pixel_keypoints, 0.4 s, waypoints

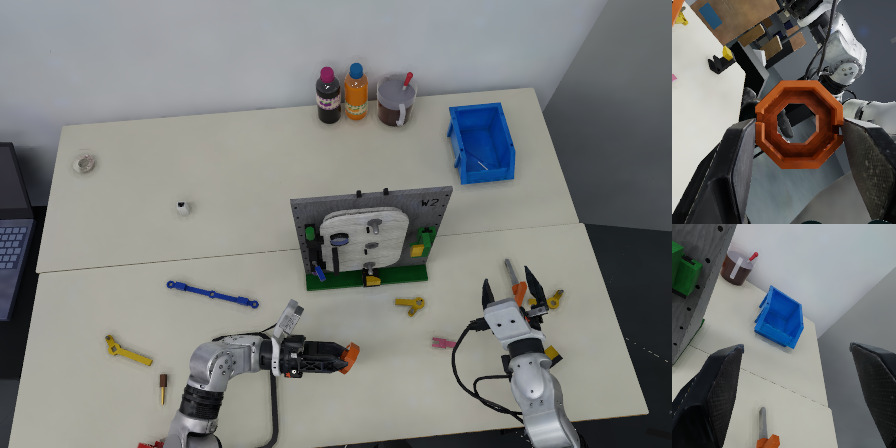R 275 89 811, -6 -83 56, 80 -37 -47, 61. L 9 218 825, 100 3 -6, -7 12 -99, 47. Camera 1017, -2 -44 -90

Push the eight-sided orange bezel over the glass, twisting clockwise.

R676673480640567470685543436 L433694500504709508506691493
